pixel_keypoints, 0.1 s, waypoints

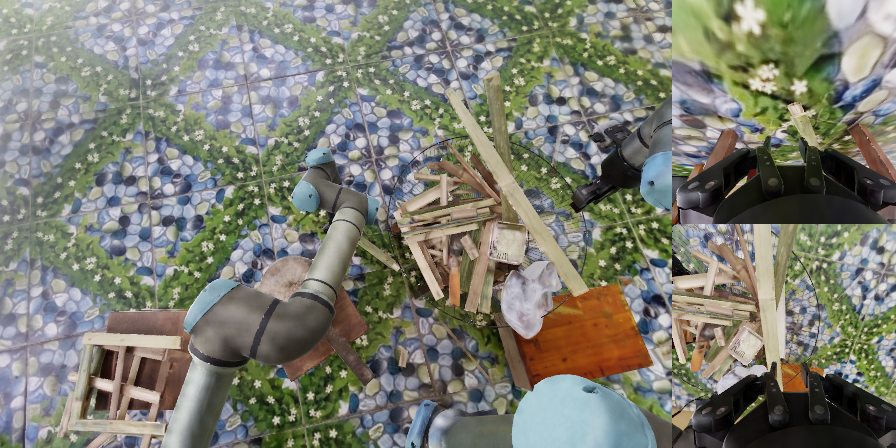R 536 -46 760, 7 42 90, 93 -36 10, 42. L 47 54 1154, 31 77 56, 90 -43 10, 48. Camera 1180, 0 -27 -96

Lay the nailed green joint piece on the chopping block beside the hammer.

R785420502737475502759461501 L503483481526510493513529490
